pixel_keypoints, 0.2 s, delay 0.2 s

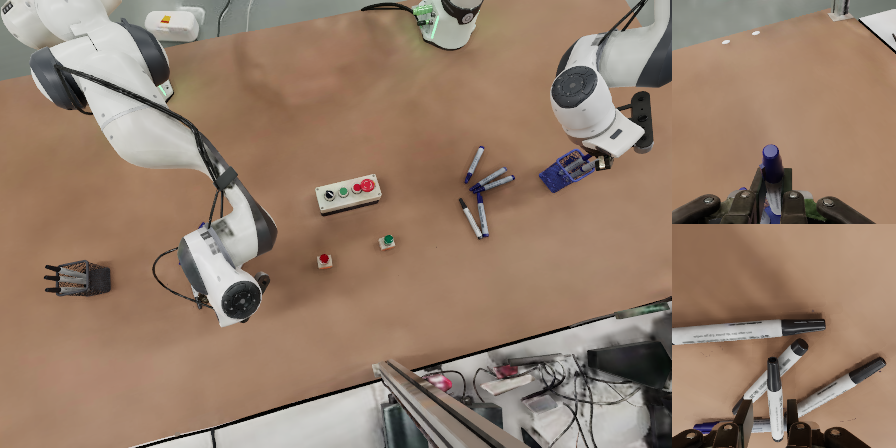R -324 127 890, -47 0 88, -44 87 -23, 29. L 669 -169 835, 71 23 67, -11 97 -21, 15. Camera 951, 0 -27 -96

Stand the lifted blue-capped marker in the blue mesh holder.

R384580523382556521371586519 L745384557756416554755405550
